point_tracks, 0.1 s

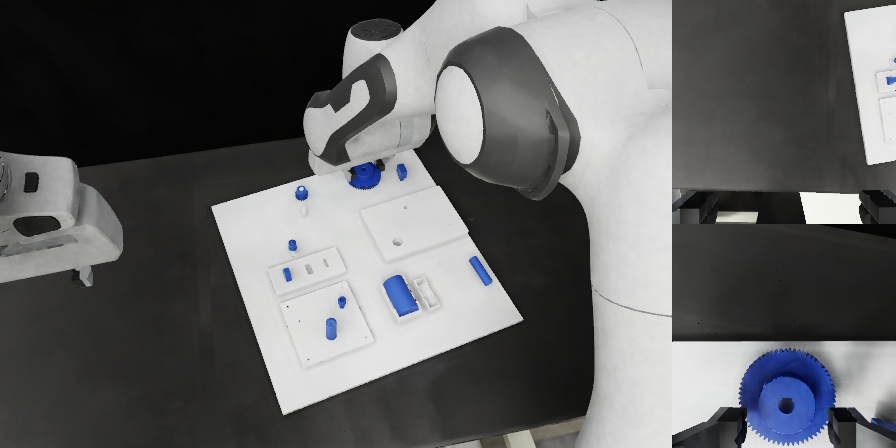R 53 -95 1004, 0 60 80, 93 -30 23, 46. L -299 61 567, 2 59 81, 97 -19 12, 78. Camera 796, 0 -58 -81
0: (369.6, 118.3, 0.907)
1: (348.6, 174.8, 0.996)
2: (383.4, 164.3, 1.011)
10: (-31.1, 212.0, 0.470)
11: (84.5, 275.3, 0.573)
12: (-18.4, 295.9, 0.561)

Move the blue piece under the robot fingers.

0: (367.4, 119.4, 0.916)
1: (346.1, 174.5, 1.006)
2: (381.5, 163.8, 1.021)
